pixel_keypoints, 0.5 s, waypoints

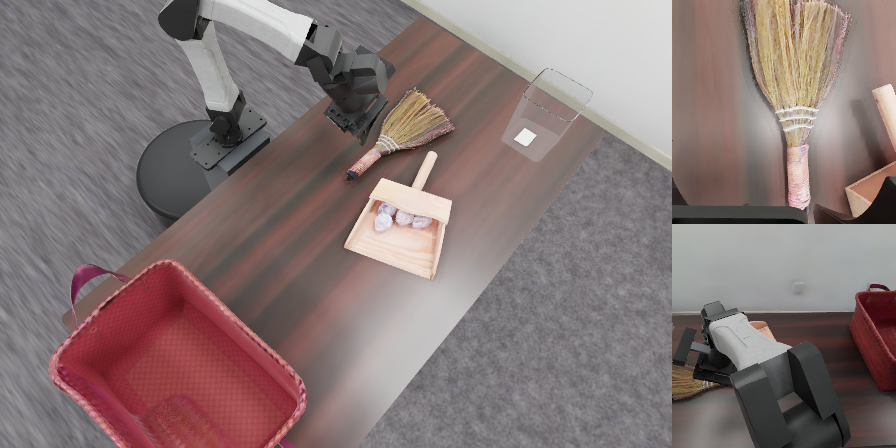R 37 -198 1063, 39 24 89, 68 58 -45, 56. Camera 959, 1 -45 -89

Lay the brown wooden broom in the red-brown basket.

R520341510520363511548391514
